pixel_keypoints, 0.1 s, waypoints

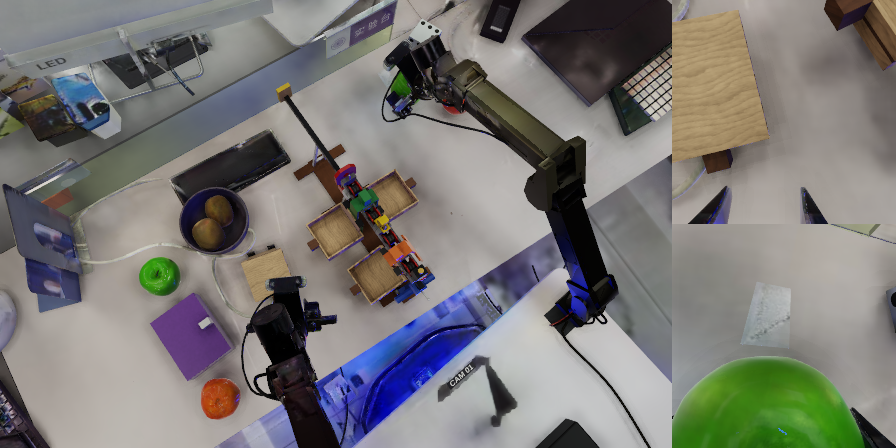R 168 -314 1132, -27 -21 94, 71 -70 4, 78. L -86 160 980, -4 -35 94, 100 -10 1, 37. Camera 1062, 1 -23 -97

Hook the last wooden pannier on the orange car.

R595294498563310499580285497 L452672509465617509434629505
